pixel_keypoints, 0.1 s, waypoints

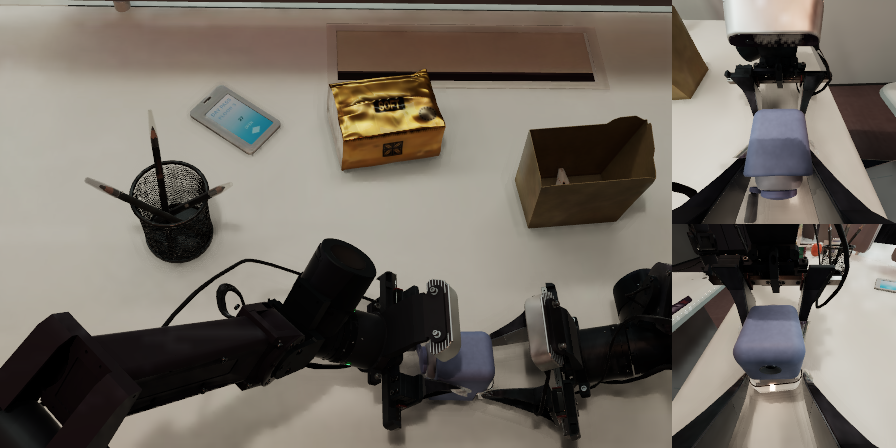R 173 160 880, -94 19 30, 0 -85 52, 56. L 120 150 858, 86 27 44, -1 86 -52, 57. Camera 866, 3 -50 -87

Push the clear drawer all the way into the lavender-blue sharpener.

R766692504660750517653690499 L518671498613749501610665494
